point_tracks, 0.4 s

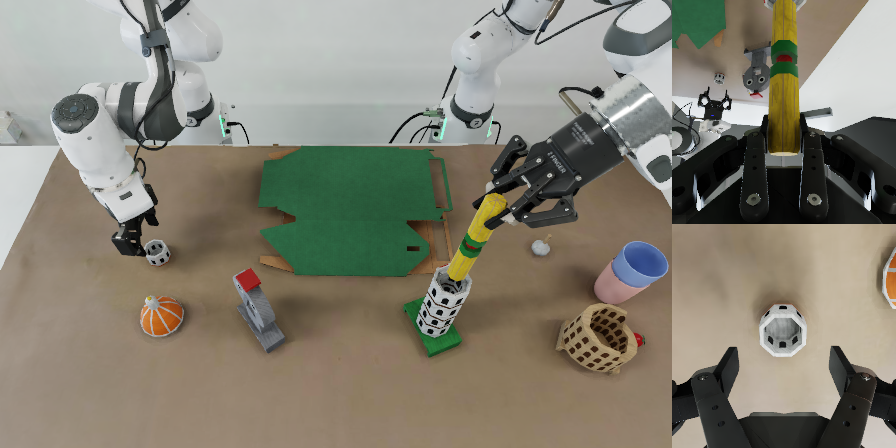R -399 31 952, -2 58 81, -10 81 -58, 76. L 206 -16 607, -70 55 44, 28 79 -54, 31. Camera 878, 2 -58 -81
0: (127.3, 203.6, 0.855)
1: (155.0, 220.7, 0.980)
2: (139.4, 258.0, 0.925)
10: (571.8, 157.3, 0.554)
11: (497.4, 227.4, 0.593)
12: (479.9, 197.9, 0.621)

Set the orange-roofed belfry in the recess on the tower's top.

0: (127.4, 205.0, 0.853)
1: (155.1, 221.9, 0.979)
2: (139.7, 259.2, 0.923)
10: (571.9, 157.4, 0.554)
11: (492.0, 218.3, 0.602)
12: (485.1, 206.8, 0.612)
